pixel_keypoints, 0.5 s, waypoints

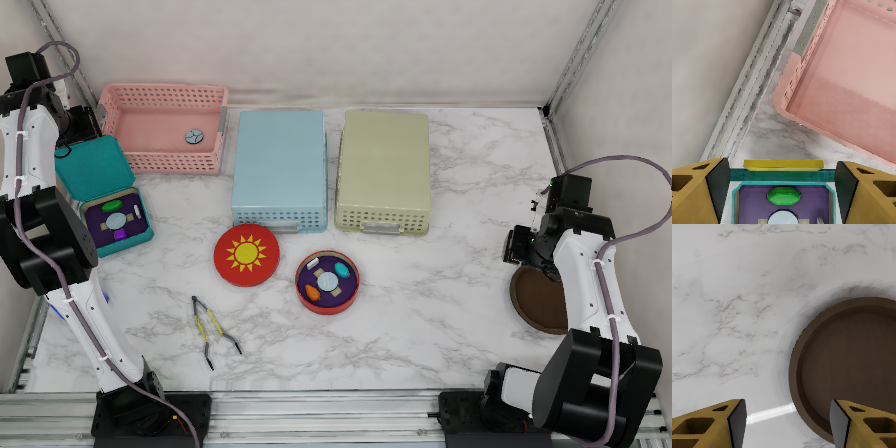R 358 62 948, 7 21 98, 97 23 -12, 46. L -521 -178 1010, -23 -1 97, 92 -33 21, 55. Camera 969, 1 -51 -86

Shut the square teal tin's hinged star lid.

R711533500674544500706555500 L224355508260363506225378508
